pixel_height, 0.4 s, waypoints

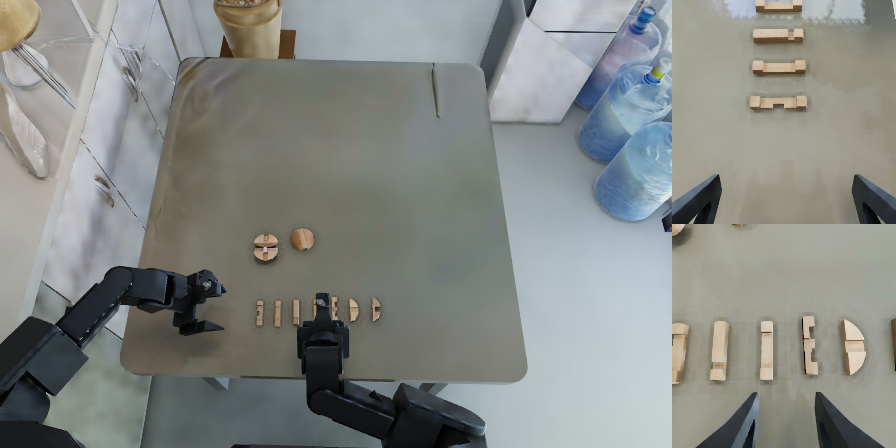R -14 1085 312, 0 77 64, 100 -1 1, 35. L -239 1086 346, 64 77 1, 2 0 -100, 81. Camera 1154, 1 89 45, 100 -1 0

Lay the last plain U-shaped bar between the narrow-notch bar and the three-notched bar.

R323323076502499500499 L220309068500499500501
